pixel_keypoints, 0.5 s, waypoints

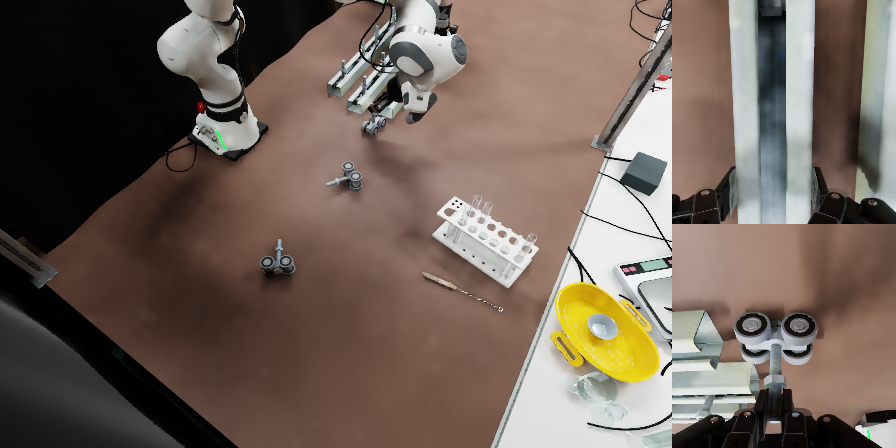R 115 -359 1212, -49 13 86, -58 68 -44, 12. L 369 -656 1481, 7 58 81, -84 -40 36, 57. Camera 870, -7 -58 -81

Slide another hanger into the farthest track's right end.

R566293502542316498539322502 L602191500592236497605242503
